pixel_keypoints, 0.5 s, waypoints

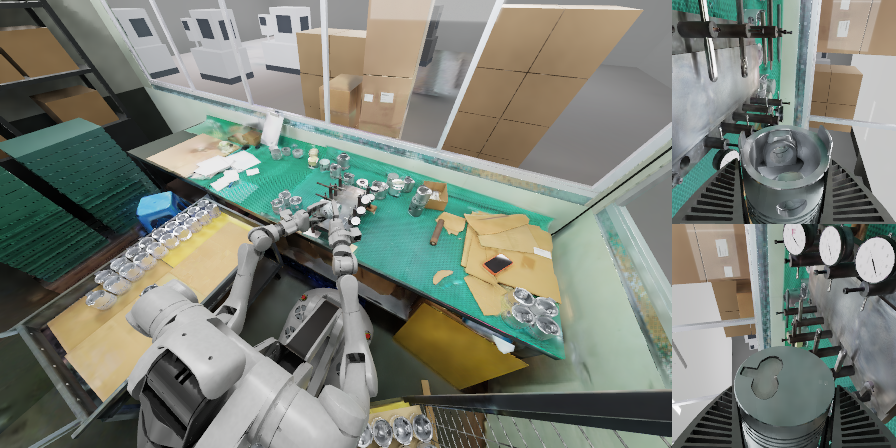R -15 -59 974, -15 -62 77, -7 79 61, 91. L -54 -66 976, 75 -37 55, 7 -78 -62, 82. Camera 1157, 0 -65 -76

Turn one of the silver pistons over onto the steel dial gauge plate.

R501505500498473513496491487 L469493500490463490489496510
